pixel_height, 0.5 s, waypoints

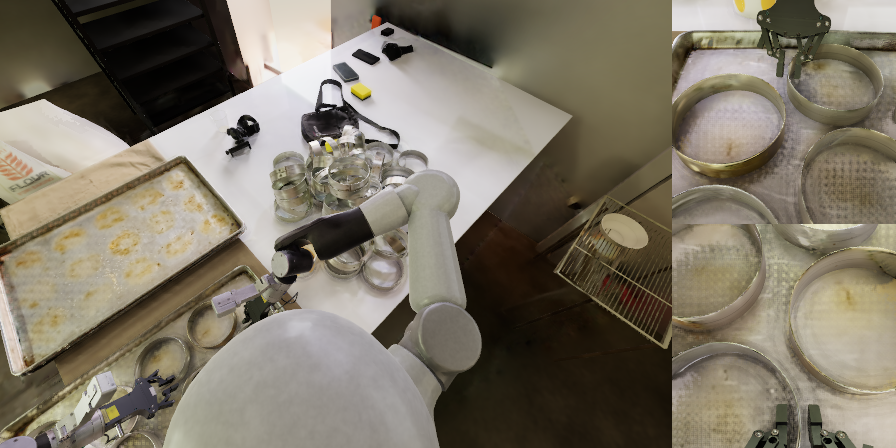R -238 779 162, -55 74 -37, -55 1 84, 15. L -402 771 17, 53 70 48, 69 -2 -73, 16. Camera 807, 0 85 52, 100 0 0

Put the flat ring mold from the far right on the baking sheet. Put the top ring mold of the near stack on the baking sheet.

R243310131496511509523 L147398125513492488522
